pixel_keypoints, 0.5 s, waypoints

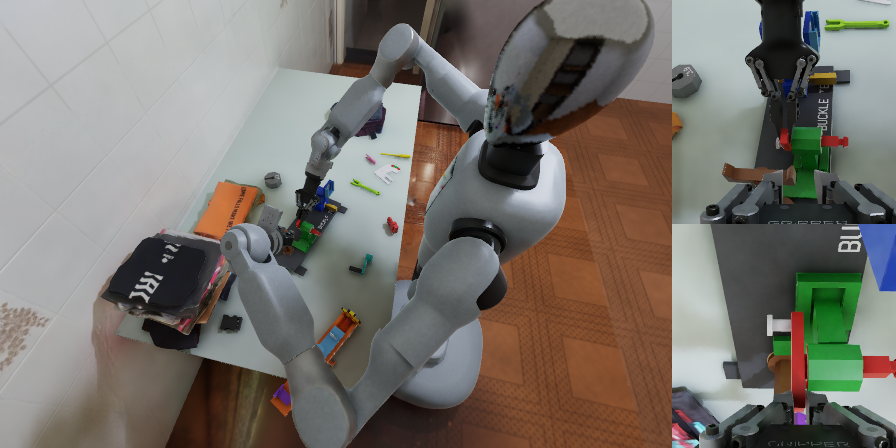R -132 -5 1126, -33 89 32, 87 41 -26, 10. L -146 19 949, 13 -11 99, 92 39 -8, 24. Camera 1041, 0 -57 -82

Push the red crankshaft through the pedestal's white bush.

R473450500458492502468500498 L440518500458513500447506500
